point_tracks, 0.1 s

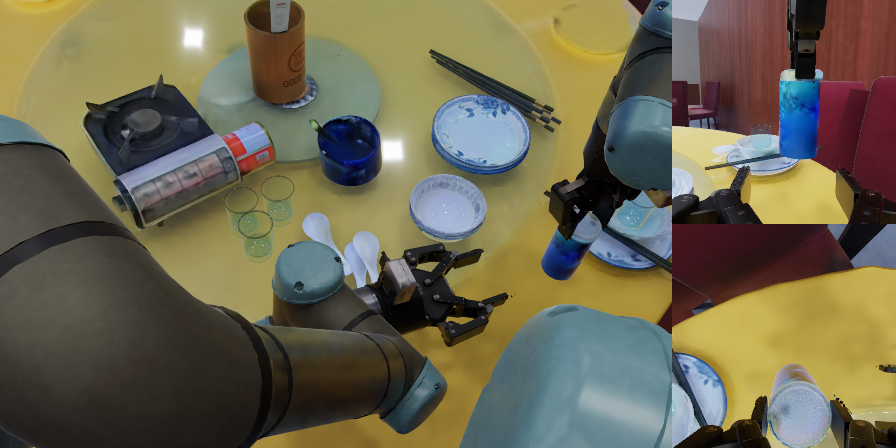R 313 -2 854, -3 60 80, -91 31 -27, 50. L 205 73 908, 92 -24 30, 38 75 -54, 68. Camera 881, 2 -60 -80
0: (616.8, 158.3, 0.758)
1: (605.2, 214.3, 0.863)
2: (560.1, 231.4, 0.845)
10: (409.0, 302.8, 0.871)
11: (504.7, 304.4, 0.884)
12: (472.2, 252.8, 0.931)

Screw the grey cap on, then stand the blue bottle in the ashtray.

0: (613.8, 149.3, 0.754)
1: (589.7, 211.4, 0.853)
2: (570.4, 218.6, 0.846)
10: (399.7, 303.4, 0.868)
11: (495.8, 305.5, 0.881)
12: (463.8, 253.8, 0.929)
